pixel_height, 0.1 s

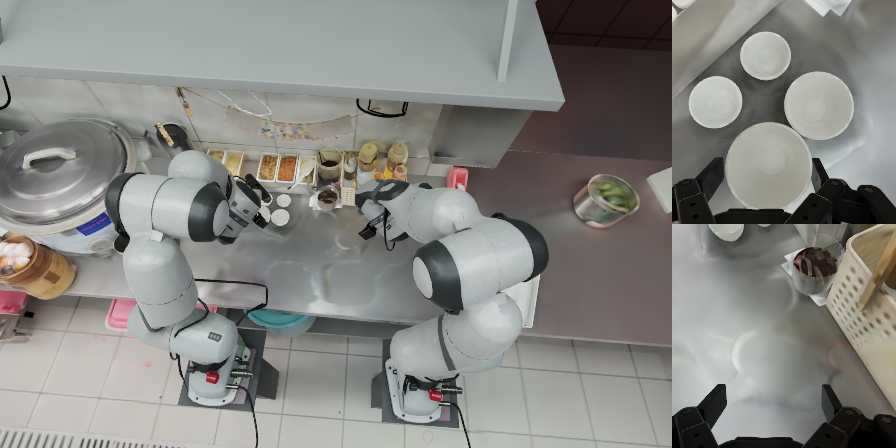R 126 1109 586, -37 90 22, 52 0 85, 88. L -269 1186 658, 23 95 19, 64 0 -77, 84. Camera 1221, 1 88 47, 100 -2 0

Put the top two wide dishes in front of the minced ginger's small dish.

R367225113500500500499 L259217043499500500499
